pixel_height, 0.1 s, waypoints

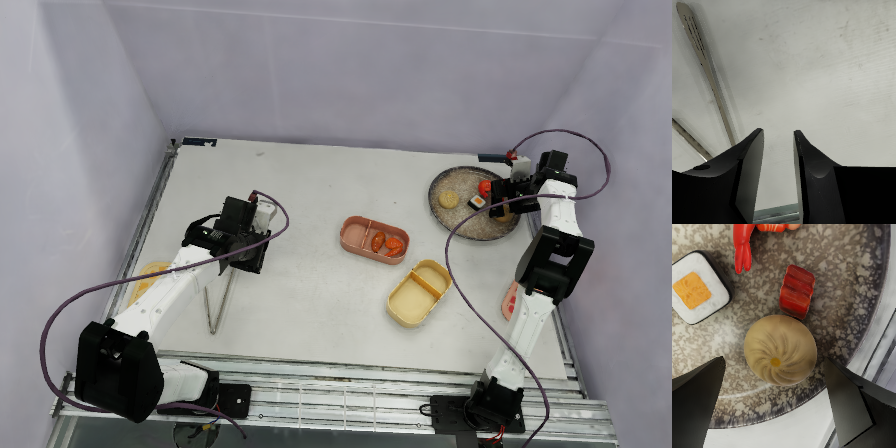R 516 908 641, -14 85 50, 97 3 22, 79. L -172 829 422, 16 87 48, 95 0 -31, 25. Camera 950, 2 84 54, 100 -3 0

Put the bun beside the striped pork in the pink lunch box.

R503210033504500498501 L254262121501500500502
